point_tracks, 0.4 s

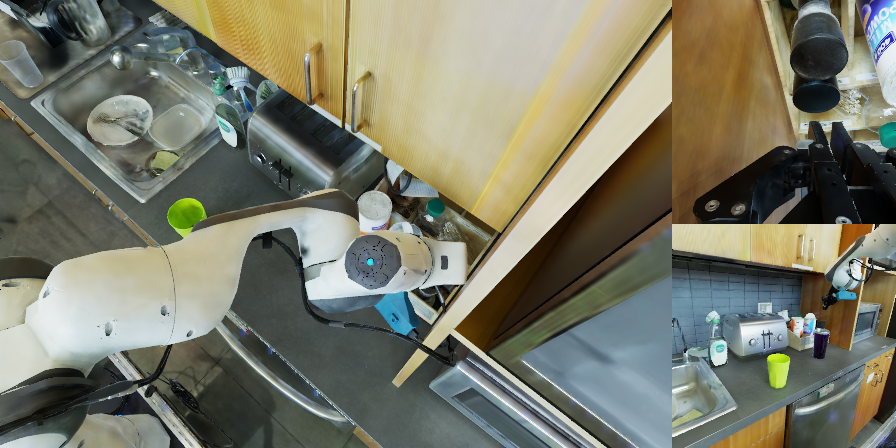R 201 76 863, 46 8 88, -60 -70 38, 12. Camera 1181, 1 -46 -89
0: (421.7, 262.8, 0.757)
1: (445.5, 269.1, 0.857)
2: (434.2, 257.1, 0.869)

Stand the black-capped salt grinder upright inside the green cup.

0: (410.0, 276.2, 0.804)
1: (444.9, 290.8, 0.892)
2: (416.4, 257.8, 0.925)
